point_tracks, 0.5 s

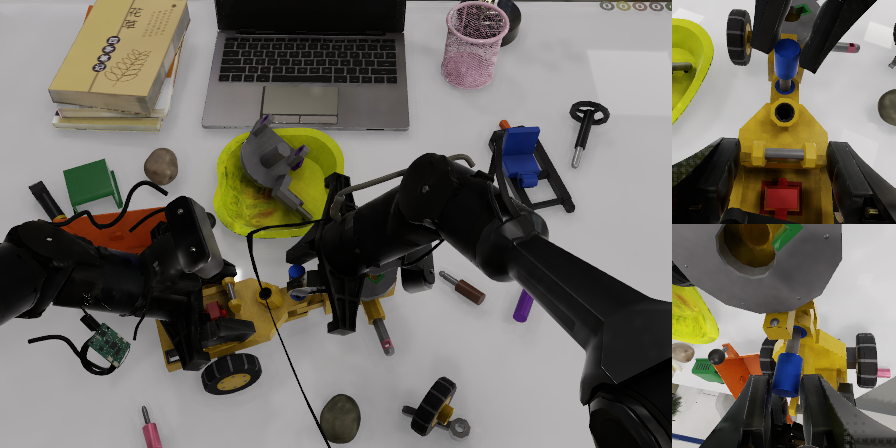R -37 49 716, -60 33 72, 3 92 -40, 17. L -111 81 722, 66 21 72, 33 78 -53, 54. Camera 726, 0 -56 -83
0: (374.6, 234.0, 0.629)
1: (300.5, 254.0, 0.723)
2: (300.7, 287.7, 0.708)
10: (131.8, 284.4, 0.635)
11: (240.1, 331.1, 0.702)
12: (222.6, 272.1, 0.741)

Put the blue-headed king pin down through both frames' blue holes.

0: (374.2, 234.3, 0.638)
1: (300.1, 265.2, 0.727)
2: (301.3, 283.0, 0.719)
10: (131.8, 284.3, 0.635)
11: (239.2, 328.3, 0.704)
12: (223.2, 274.6, 0.739)
